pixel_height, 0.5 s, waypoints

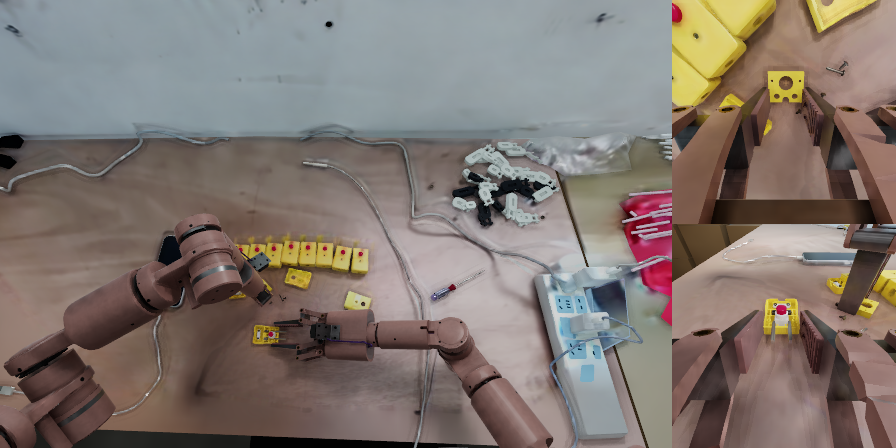R -144 770 100, -92 38 5, 6 0 100, 32. L -197 771 189, 0 100 0, 72 0 -70, 29. Camera 787, -4 92 40, 100 4 0

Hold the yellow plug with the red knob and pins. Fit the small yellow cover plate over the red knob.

R281335017500500500493 L253298058499522500490
